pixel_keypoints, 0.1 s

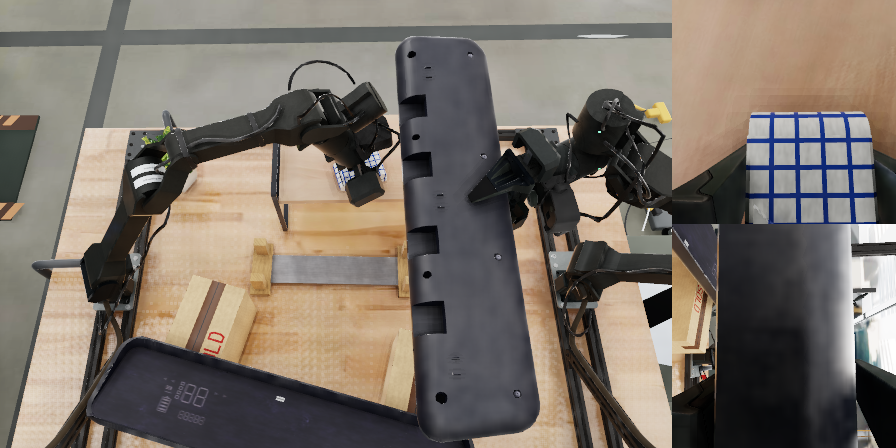R 184 -26 695, -90 41 -12, -7 -42 -90, 53. L 63 -105 981, 47 25 85, 26 88 -40, 54. Camera 1015, 0 -41 -91

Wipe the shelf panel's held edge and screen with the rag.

R711419500633486492640455509 L500393481534449487525408481
